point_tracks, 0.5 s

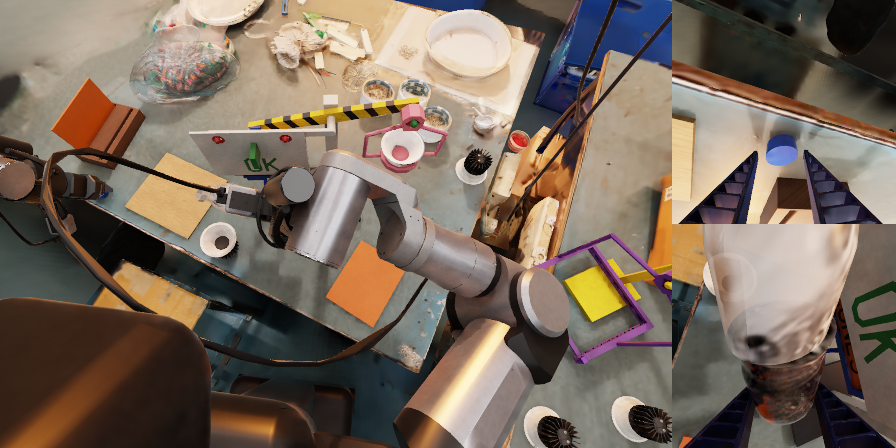R -107 -26 628, -43 -3 90, 17 -98 5, 49. L -592 -85 826, -1 5 100, -100 -4 -1, 44. Camera 762, 0 -35 -94
0: (301.1, 209.3, 0.519)
1: (277.1, 228.0, 0.626)
2: (283.4, 192.4, 0.629)
10: (61.4, 181.8, 0.707)
11: (88.1, 189.8, 0.826)
12: (113.6, 191.0, 0.827)

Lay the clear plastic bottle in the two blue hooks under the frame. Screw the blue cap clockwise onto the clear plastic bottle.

0: (300.9, 209.4, 0.519)
1: (277.5, 225.0, 0.626)
2: (282.7, 195.4, 0.629)
10: (62.5, 212.2, 0.717)
11: (86.1, 190.9, 0.824)
12: (113.3, 192.3, 0.823)
